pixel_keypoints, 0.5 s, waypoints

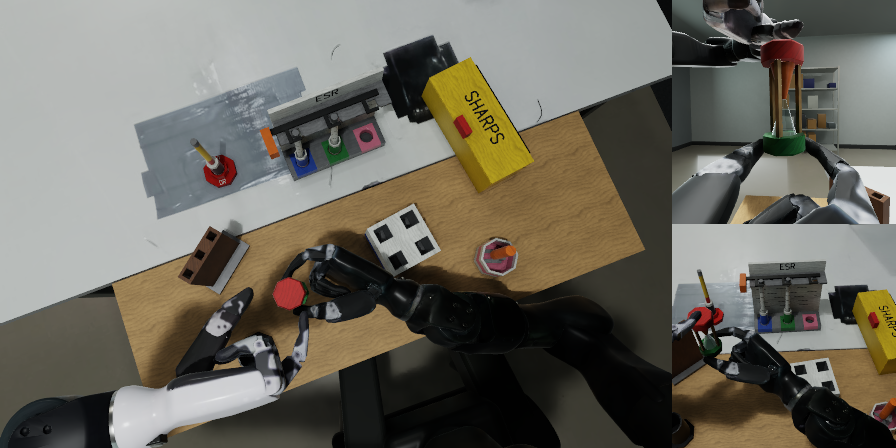R -54 89 597, -86 34 -39, -42 -89 14, 33, tips 4 95 177, 6 147 193, -8 97 125, -27 96 127, -46 99 126. L -63 86 479, 29 -68 67, 93 35 -5, 51, tips 37 88 158, 40 161 168, 38 104 105, 57 107 99, 74 111 95. Camera 841, 0 -16 -99

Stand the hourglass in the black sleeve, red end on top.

R535547493463621494451578491i500500500 L406761584485626570418588567t500501500
